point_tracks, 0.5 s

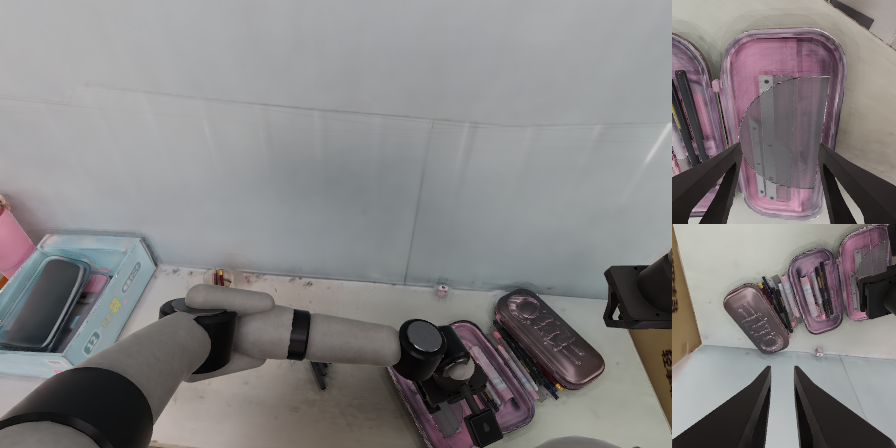R 374 126 534, 0 56 83, -100 1 0, 17. L 188 308 714, 3 72 69, -93 27 -24, 59. Camera 792, -2 -71 -70
0: (682.7, 278.9, 0.434)
1: (632.4, 319.0, 0.534)
2: (604.3, 319.2, 0.534)
10: (453.7, 365.8, 0.631)
11: (422.5, 406.3, 0.705)
12: (461.1, 389.7, 0.724)

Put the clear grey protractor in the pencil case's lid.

0: (682.6, 279.1, 0.434)
1: (632.4, 319.0, 0.534)
2: (604.2, 319.3, 0.534)
10: (453.6, 370.9, 0.645)
11: (424.2, 409.0, 0.721)
12: (459.1, 393.4, 0.739)
